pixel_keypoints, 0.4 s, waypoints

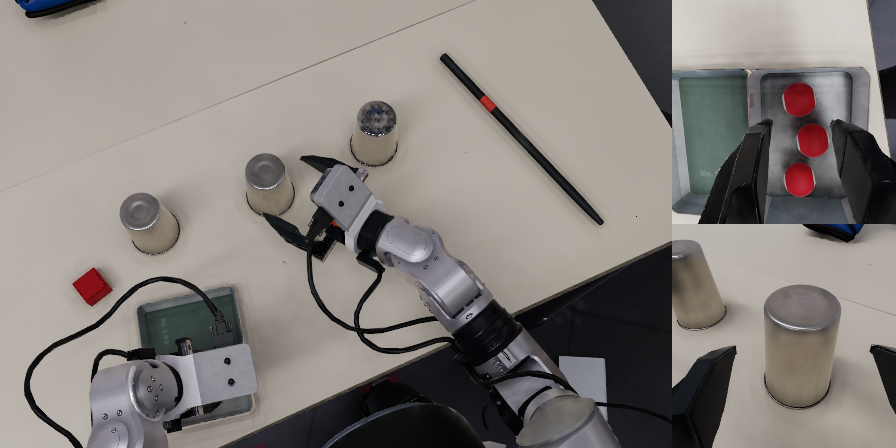R -52 -40 920, -82 -41 40, 53 -81 26, 78. L -136 171 869, 32 12 94, 22 96 -20, 33. Camera 939, 0 -29 -96

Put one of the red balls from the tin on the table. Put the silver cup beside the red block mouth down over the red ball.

R516497521412480521454390519 L338744551396764545387700543
